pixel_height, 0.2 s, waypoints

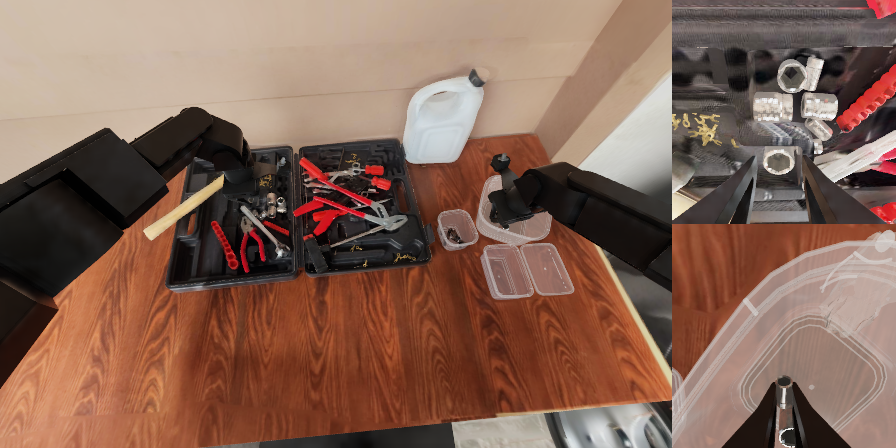R 341 594 345, -6 98 17, 97 1 25, 11. L -217 568 396, 0 100 1, 10 1 -99, 35. Base. Camera 617, -3 87 49, 100 4 0

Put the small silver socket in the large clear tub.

R496216024500500500489 L252197048501501500490 B500500500
